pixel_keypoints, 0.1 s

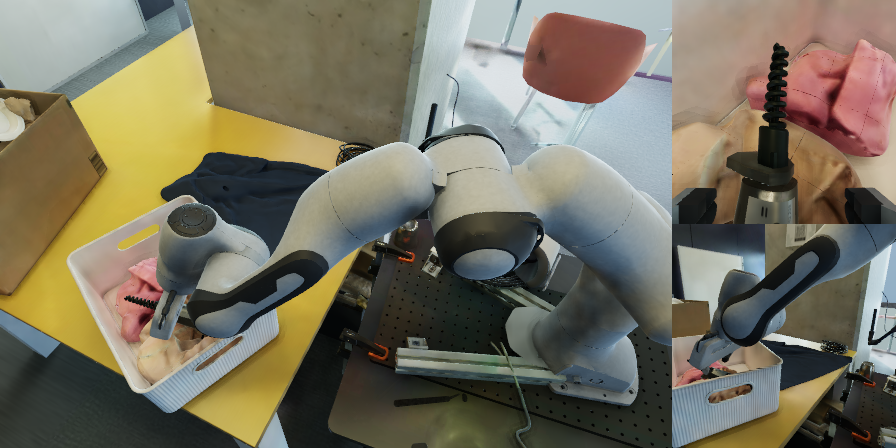R -325 156 821, -38 58 72, 10 -75 65, 70. Camera 841, 0 -65 -76

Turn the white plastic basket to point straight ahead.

R356539428340619435359556443
